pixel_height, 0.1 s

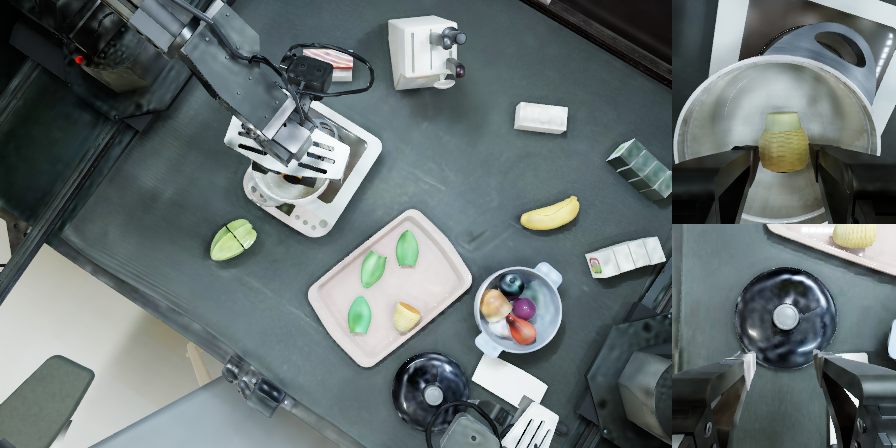R 165 654 -200, -32 92 21, 54 0 84, 43. L -66 663 142, 3 100 -2, 95 -3 -30, 34. Camera 731, -1 99 10, 100 1 0

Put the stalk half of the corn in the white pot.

R465423077500500500501 L294170063501499501491
